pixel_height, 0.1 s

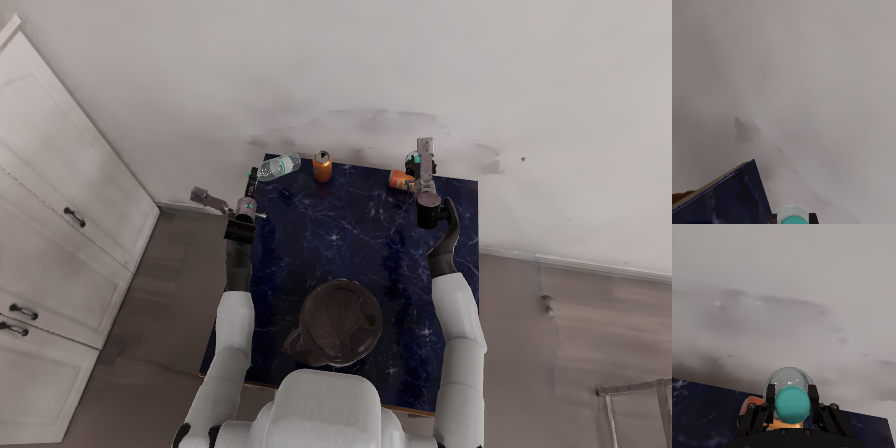R 261 973 730, 7 37 93, 99 -13 -3, 31. L -259 1059 725, -3 31 95, 34 -89 30, 31. Camera 1220, 1 89 46, 100 -1 0

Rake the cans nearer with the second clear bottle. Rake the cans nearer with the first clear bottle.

R419160247500500500469 L253176161500500500469
